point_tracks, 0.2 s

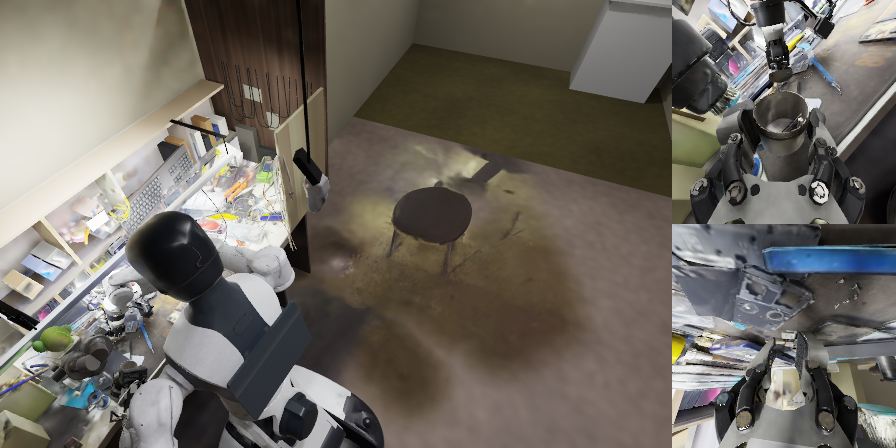R -810 410 1349, -34 80 50, 61 59 -53, 24. L -689 486 1218, -53 -56 64, 74 6 67, 59. Camera 1293, 0 -67 -74
0: (116.0, 314.0, 1.289)
1: (112.9, 331.7, 1.360)
2: (116.4, 340.8, 1.337)
10: (134.1, 402.8, 1.142)
11: (140.8, 368.7, 1.245)
12: (113.9, 373.7, 1.192)

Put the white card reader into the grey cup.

0: (115.1, 315.8, 1.288)
1: (113.1, 333.0, 1.362)
2: (116.7, 342.3, 1.338)
10: (134.1, 402.8, 1.142)
11: (139.0, 369.1, 1.241)
12: (115.8, 373.4, 1.196)
